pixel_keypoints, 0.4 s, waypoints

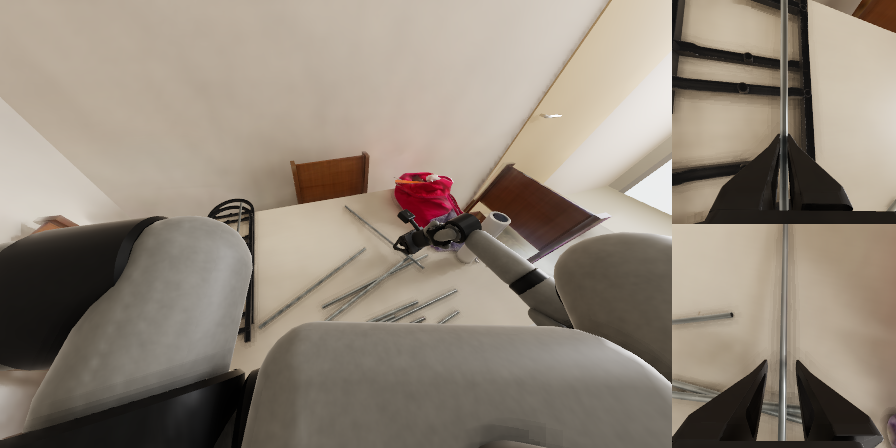R 236 80 704, -43 31 85, 80 -30 52, 34. L -351 116 646, 7 14 99, 93 -37 -1, 8. Base. Camera 599, 2 -69 -72

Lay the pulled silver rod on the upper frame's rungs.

R584521530557534538560531512 L375555517405549514394556514 B500500500
